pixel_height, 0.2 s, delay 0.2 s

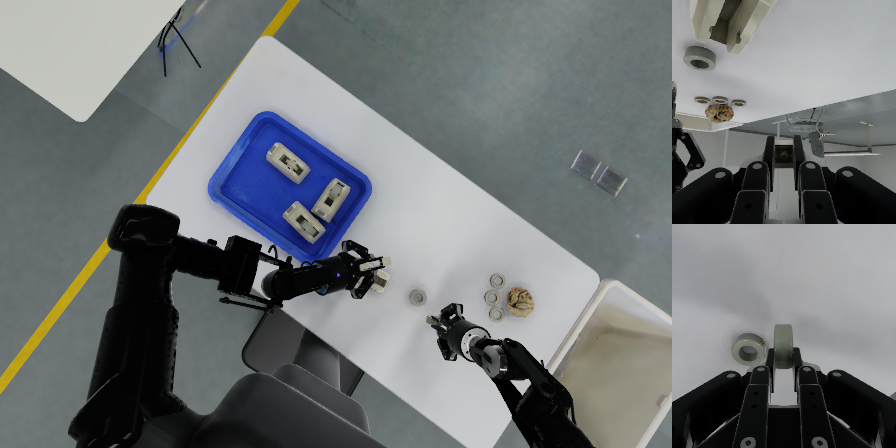R 256 922 -218, -21 98 3, -14 0 -99, 18. L 98 853 -62, 80 58 15, -18 1 98, 17. Camera 1003, 0 100 3, 100 0 0

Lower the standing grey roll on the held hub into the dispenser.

R420299105517525516482 L378263150500500500494
